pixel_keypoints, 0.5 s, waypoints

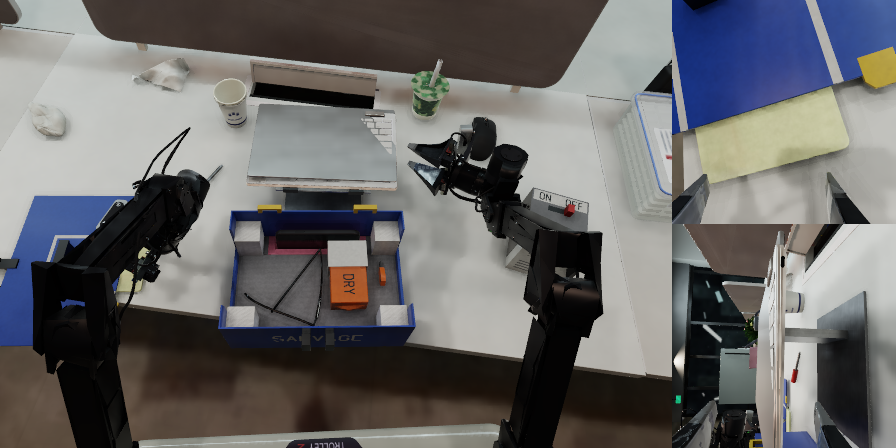R 159 -138 917, -85 -41 33, 10 49 87, 55. L -373 66 876, -60 41 69, 21 -75 63, 70. Camera 850, 4 -49 -87

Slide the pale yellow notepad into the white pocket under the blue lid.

R632433500578381497576417503 L332509491326527496285565473
